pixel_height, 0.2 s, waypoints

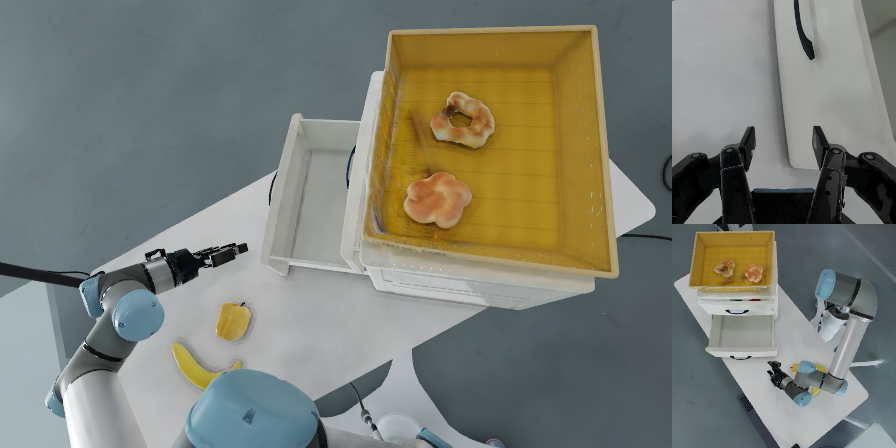R -381 785 221, 62 63 46, 77 -60 -21, 56. Camera 890, -16 93 32, 99 17 0

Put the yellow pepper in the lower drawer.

R225295099515500535518
